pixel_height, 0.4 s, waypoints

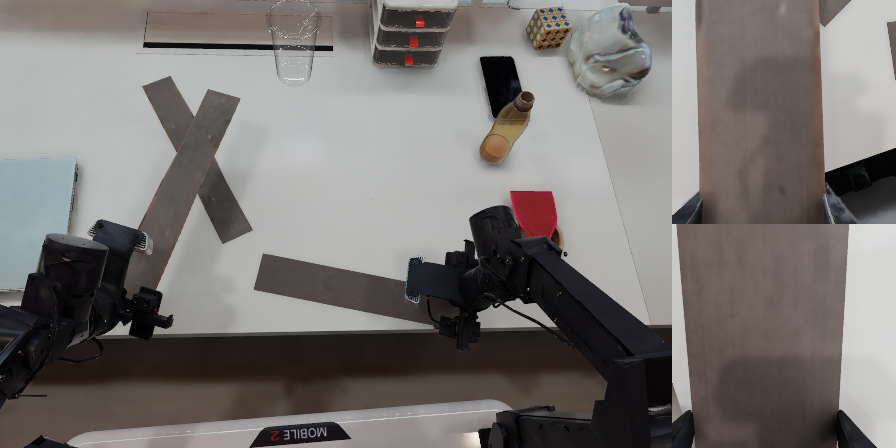R 234 846 245, -26 96 4, 17 0 98, 65. L -225 727 218, 13 87 47, 96 0 -27, 57. Camera 859, 7 91 41, 100 -7 0

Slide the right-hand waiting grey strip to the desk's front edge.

R441307012500475498498 L131293133500500500487
